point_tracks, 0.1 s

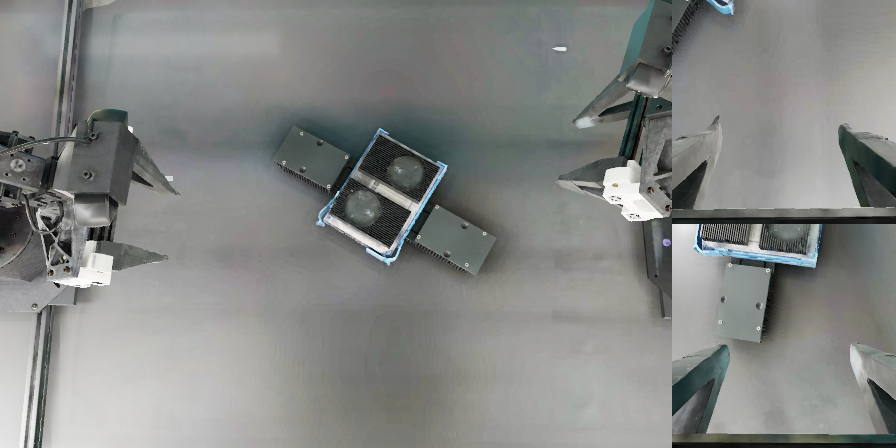R 240 -74 581, -54 6 84, 38 -87 31, 63. L -177 -1 594, 61 25 75, -5 96 -28, 62. Camera 784, -4 -23 -97
0: (706.6, 124.7, 0.480)
1: (566.3, 184.7, 0.568)
2: (587.8, 115.2, 0.594)
10: (46.4, 188.4, 0.503)
11: (157.0, 262.8, 0.582)
12: (167.6, 185.0, 0.605)

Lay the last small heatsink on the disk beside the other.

0: (700.3, 129.3, 0.488)
1: (563.9, 188.2, 0.577)
2: (585.3, 118.7, 0.602)
10: (46.2, 188.1, 0.504)
11: (156.8, 263.1, 0.582)
12: (167.5, 184.3, 0.606)
